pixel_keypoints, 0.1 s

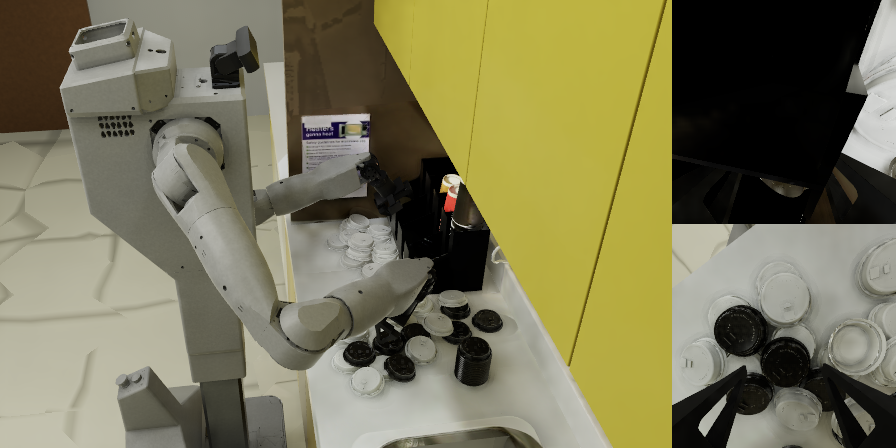R 132 266 1789, -32 69 65, 44 -50 74, 89. L 217 -51 2266, 56 60 57, -81 53 24, 80. Camera 1305, 0 -83 -56

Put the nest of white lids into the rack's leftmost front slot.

R569611500542676498560635501 L547444501555490501577468502
